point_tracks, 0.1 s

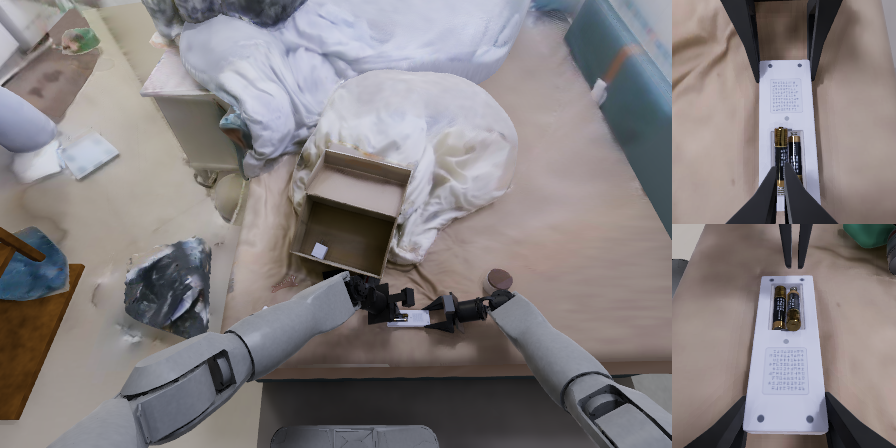R 265 274 967, -85 29 44, -2 -85 53, 45. L 170 248 937, 66 42 63, -4 85 -52, 5. Base. Camera 976, 0 -54 -84
0: (469.3, 310.8, 0.914)
1: (428.9, 329.3, 0.950)
2: (425.3, 307.0, 0.984)
10: (371.0, 300.3, 0.861)
11: (396.3, 316.2, 0.930)
12: (395.8, 307.6, 0.943)
base: (0.000, 0.000, 0.000)

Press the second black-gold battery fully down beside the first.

0: (468.9, 311.0, 0.915)
1: (428.2, 327.5, 0.954)
2: (425.3, 309.6, 0.982)
10: (371.5, 300.3, 0.861)
11: (396.8, 316.3, 0.930)
12: (396.3, 307.7, 0.943)
